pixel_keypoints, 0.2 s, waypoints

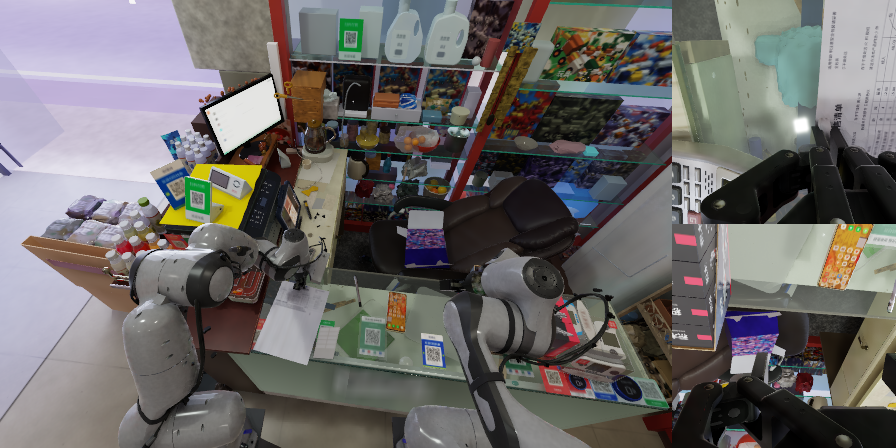R 351 179 820, 0 26 97, -100 -4 1, 89. L -138 256 1222, 0 65 76, -26 74 -62, 9. Camera 1117, 1 -65 -76

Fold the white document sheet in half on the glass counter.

L461554442462582449464577443
